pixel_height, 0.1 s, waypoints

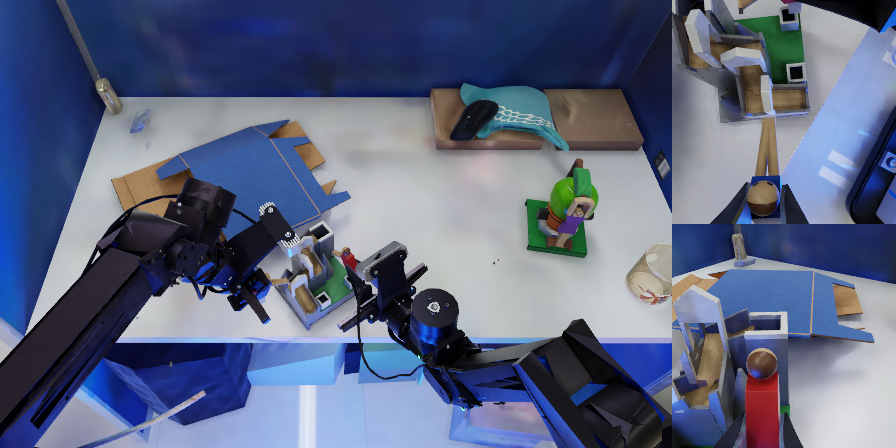R 30 744 430, -60 15 78, 79 -1 61, 14. L -106 679 369, 40 87 29, 55 2 -83, 14. Camera 854, 0 82 57, 100 0 0

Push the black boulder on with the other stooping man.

R354267104500500500486 L267290173501496503486
